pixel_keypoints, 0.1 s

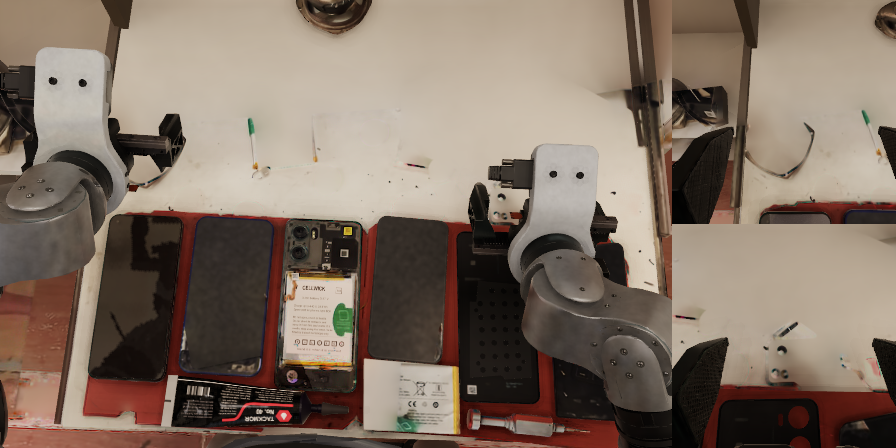R 175 -29 655, 5 -53 84, 100 5 -3, 81. L -178 -92 600, 4 -53 85, 100 6 -1, 81. Camera 676, 0 -30 -95

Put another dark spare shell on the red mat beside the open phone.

R777537476681420480798430480 L240440500353343500229333500
